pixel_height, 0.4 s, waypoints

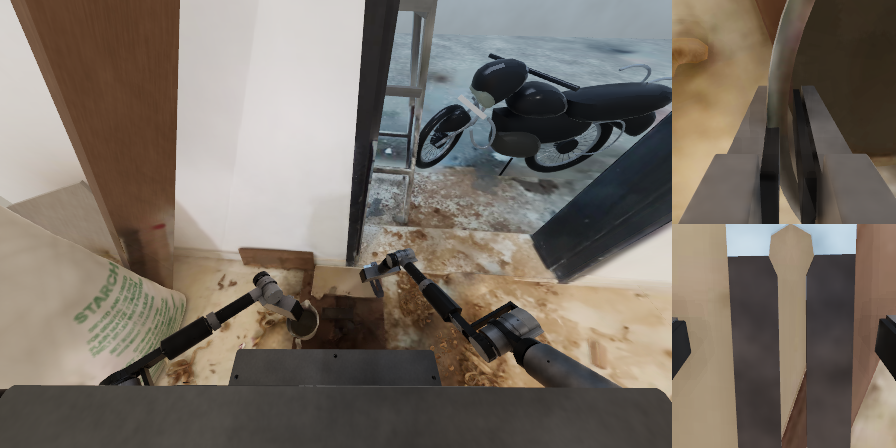R 178 984 484, -7 97 25, 96 0 27, 63. L -177 927 286, 15 99 -7, 91 -17 -39, 4. Base. Camera 1020, 0 77 63, 100 0 0

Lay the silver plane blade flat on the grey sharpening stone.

R373278034500500500499 L290318091500500500496 B500500500
